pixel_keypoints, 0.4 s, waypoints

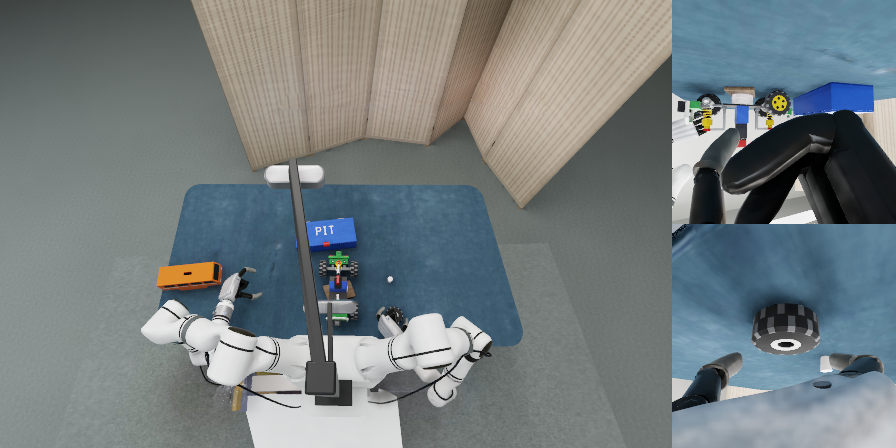R 226 348 1219, 34 -21 92, -88 -41 24, 82, tips -4 75 143, -13 146 153, -14 79 81, -30 80 71, -46 83 61. L -307 229 1228, 85 -10 52, -38 -81 45, 85, tips 4 70 141, 16 148 150, 18 80 81, 34 81 71, 54 79 71. Camera 1288, -1 -48 -88

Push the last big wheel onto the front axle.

R552663522571649520544628521i500500500l500500500 L389598500418569502425609498t500500500i500499500r500500500l500500500
